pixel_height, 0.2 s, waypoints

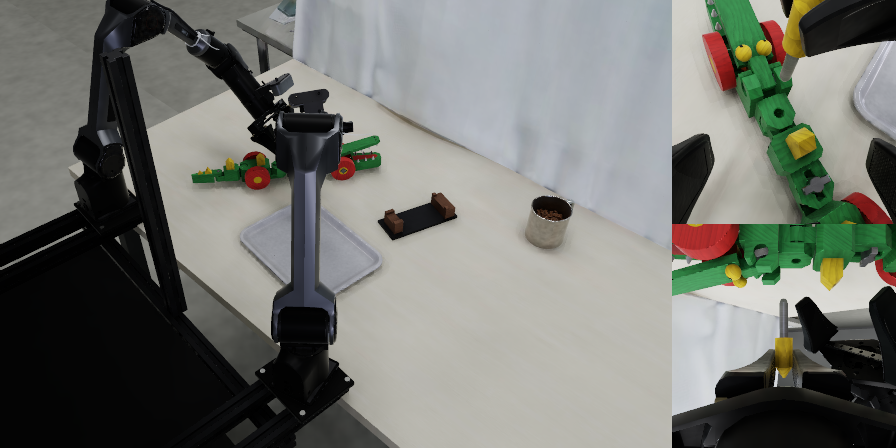R -54 825 1222, -11 40 91, -99 2 -13, 15. L -108 882 1240, 61 71 -36, -31 -20 -93, 99. Camera 967, 0 68 74, 100 0 0

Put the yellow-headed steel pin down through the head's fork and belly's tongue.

R306133116501495501485 L287143077501500501500
